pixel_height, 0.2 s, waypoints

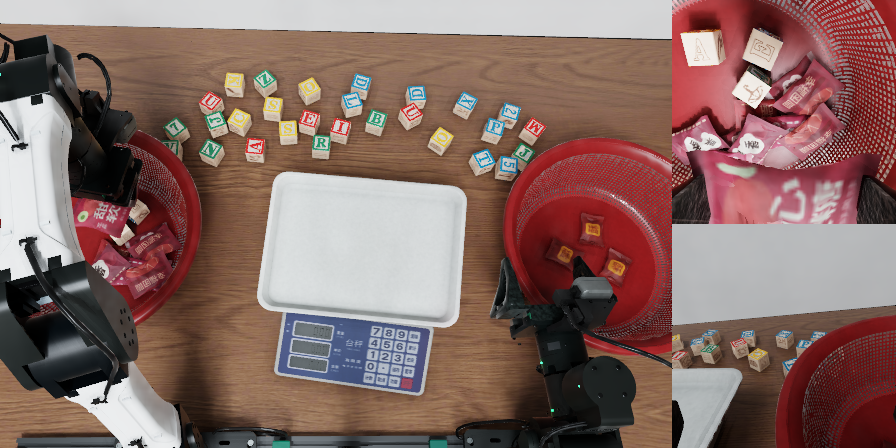R 305 727 215, -6 7 100, 99 9 6, 100. L -286 734 313, 0 100 -3, 98 -1 -18, 67. Camera 913, 4 94 35, 100 -4 0

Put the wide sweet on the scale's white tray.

R543266186 L111198193502487501497
